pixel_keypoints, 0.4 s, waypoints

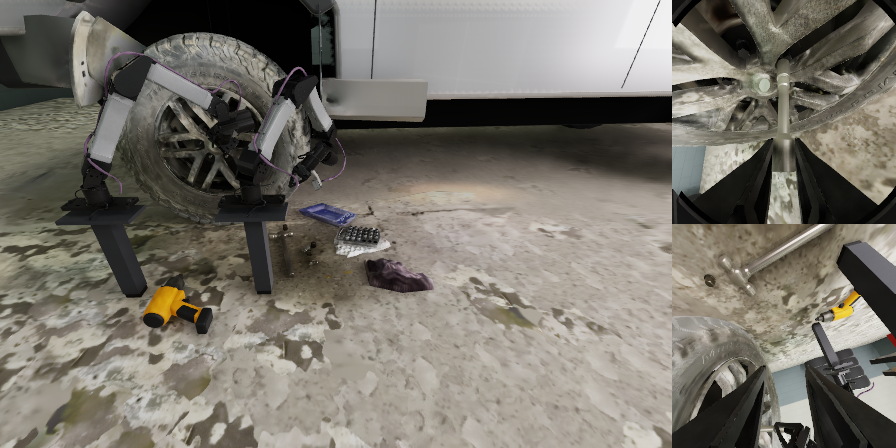R -173 -160 1230, -66 71 23, -5 27 -96, 39. L -454 -310 1221, -42 10 90, 71 65 25, 21. Camera 789, 0 -86 -51

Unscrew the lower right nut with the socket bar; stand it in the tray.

R476406500458438504456442495 L389364509389386505385380510
